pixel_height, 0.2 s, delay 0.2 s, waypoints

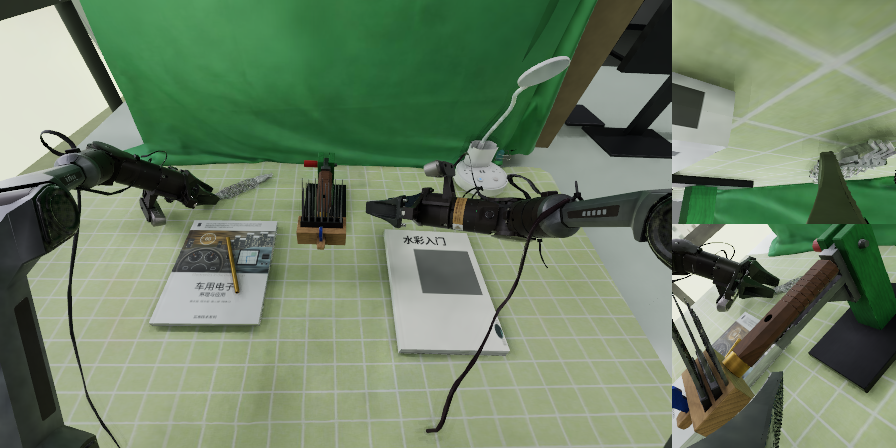R 110 406 423, -85 31 44, 53 52 67, 99. L -287 496 536, 58 71 41, -60 2 80, 36. Camera 515, 3 74 67, 100 -4 0

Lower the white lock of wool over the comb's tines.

R384205110500500500501 L211195015502499502499
